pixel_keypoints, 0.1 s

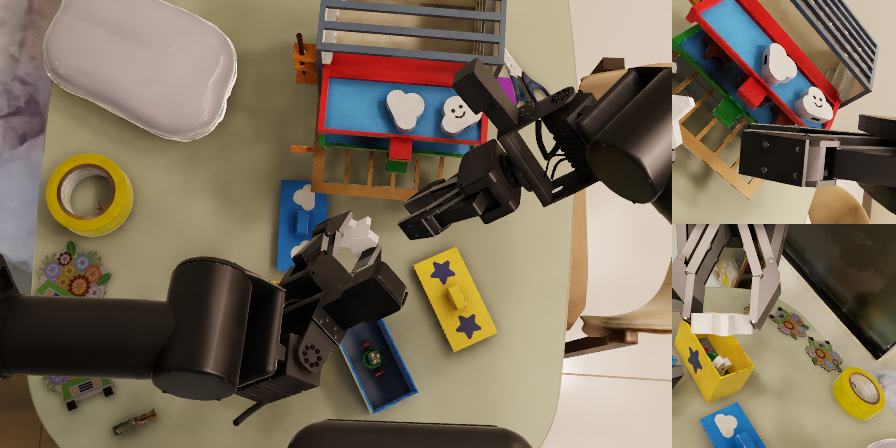R 94 -9 925, -77 40 49, 22 -56 80, 33. L 22 18 935, 37 -59 72, 64 72 27, 47. Camera 1168, 0 -22 -97

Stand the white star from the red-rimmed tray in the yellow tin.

R659411500568501498573469496 L479631500524539494513520507
